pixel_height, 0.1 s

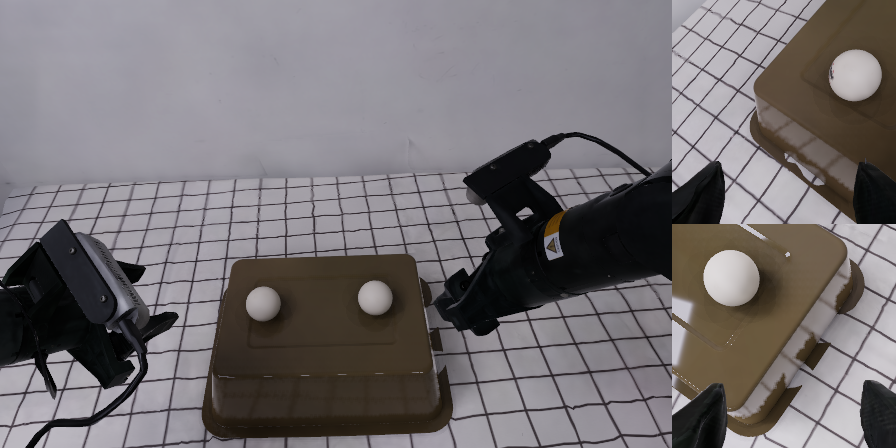R 116 365 253, -30 88 38, 80 2 60, 57. L -201 364 251, 44 66 61, 63 26 -73, 57. Camera 551, -3 73 69, 100 4 0

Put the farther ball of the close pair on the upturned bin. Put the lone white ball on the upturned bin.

R476290186500501500501 L146300185500499500501
